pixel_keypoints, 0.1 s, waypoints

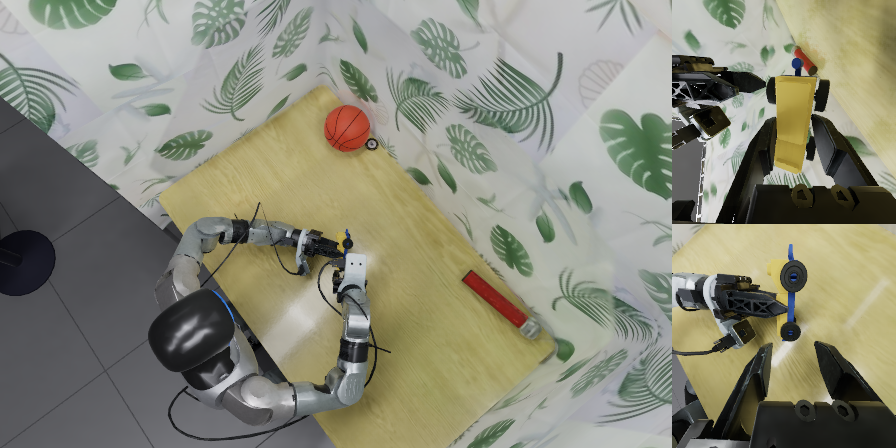R 25 121 1267, -11 -36 93, 98 9 15, 44. L 14 71 1310, 95 28 -11, 20 -31 93, 34. Camera 1370, 0 -29 -96

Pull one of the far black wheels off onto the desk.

R517608498498570499522572498 L461521498506538485504542510
